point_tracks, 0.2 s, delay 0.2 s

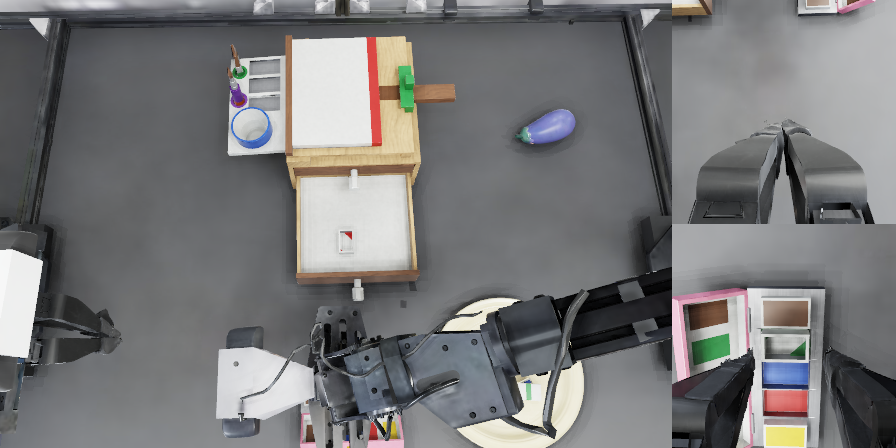R -9 182 605, -19 31 93, -3 -95 31, 39. L -198 97 467, 58 24 78, 1 95 -31, 0. Camera 679, -1 -30 -95
0: (352.1, 382.1, 0.493)
1: (328.9, 414.0, 0.596)
2: (327.8, 359.4, 0.614)
10: (-51.2, 322.7, 0.374)
11: (105.7, 348.4, 0.464)
12: (108.4, 324.9, 0.470)

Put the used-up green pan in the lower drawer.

0: (353.7, 387.8, 0.493)
1: (330.2, 418.5, 0.595)
2: (328.7, 364.1, 0.613)
